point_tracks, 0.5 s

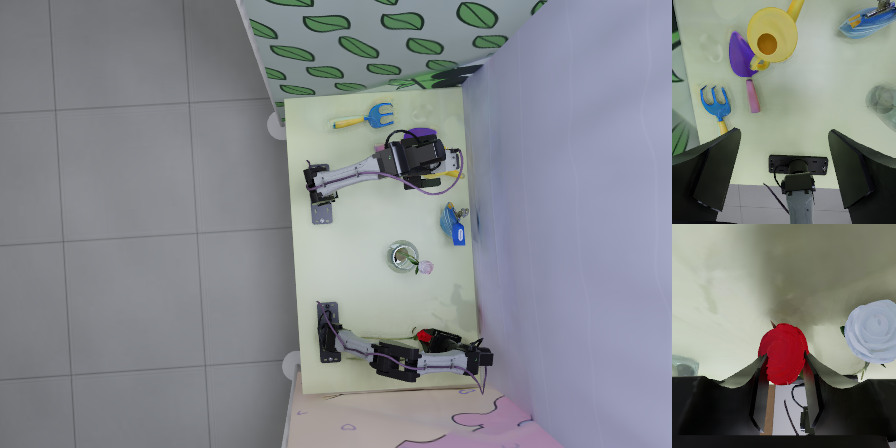R 294 369 1970, -24 -11 96, -31 95 3, 32. L 228 -168 1705, 47 -5 88, 9 100 1, 87. Camera 2007, 3 -1 -100
0: (440.8, 347.6, 1.854)
1: (428.2, 328.9, 1.969)
2: (423.2, 343.8, 1.970)
10: (400.3, 163.1, 1.600)
11: (417.9, 183.6, 1.706)
12: (414.6, 146.1, 1.705)

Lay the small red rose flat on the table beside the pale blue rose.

0: (437.3, 346.0, 1.879)
1: (424.6, 324.2, 1.993)
2: (416.3, 346.9, 1.992)
10: (400.3, 163.1, 1.600)
11: (417.9, 183.7, 1.706)
12: (414.6, 146.1, 1.705)
